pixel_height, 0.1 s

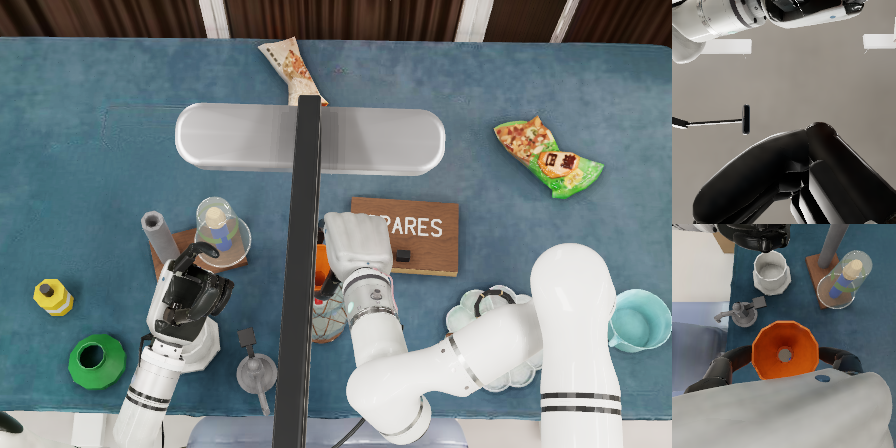R -23 979 380, -50 87 -1, -2 0 100, 65, tips -1 88 131, -12 145 148, -18 70 92, -34 75 80, -51 77 69. L -153 903 343, 50 -87 1, -2 0 100, 41, tips -1 94 123, 16 130 147, 20 69 88, 37 74 78, 53 77 69. Camera 1209, 0 91 42, 100 0 0

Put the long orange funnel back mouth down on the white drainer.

R319269229500500500485t500500500i500500500 L213274306500500500504t500501499i500500500
